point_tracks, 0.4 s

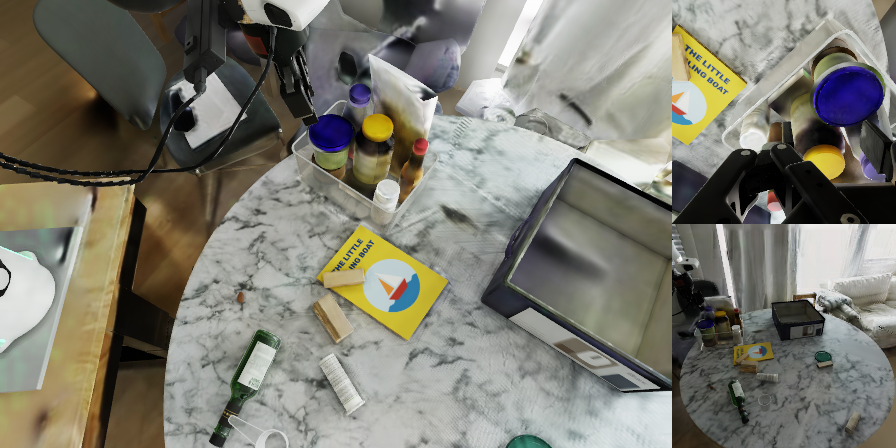R -42 -181 554, 22 42 88, -14 -88 46, 54. Camera 661, 0 -45 -89
0: (280.5, 36.4, 0.449)
1: (310.8, 123.6, 0.538)
2: (305.8, 88.2, 0.571)

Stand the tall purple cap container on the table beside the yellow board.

0: (318.6, 24.3, 0.489)
1: (342.1, 107.2, 0.577)
2: (337.2, 74.5, 0.611)
